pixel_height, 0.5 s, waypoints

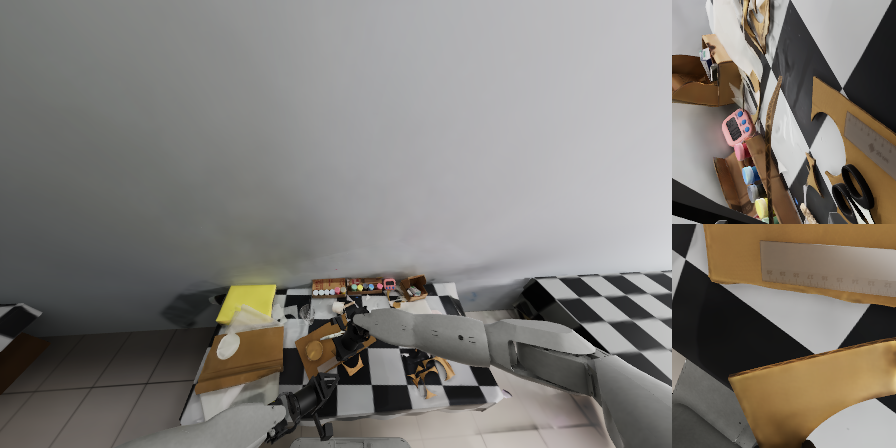R 15 823 220, -35 91 -22, 80 42 43, 12. L -4 813 147, 77 43 48, -37 90 -21, 32. Base. Camera 973, 0 64 77, 100 0 0

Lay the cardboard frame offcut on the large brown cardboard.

R340356149501501499493 L344376149499501499501 B500500500
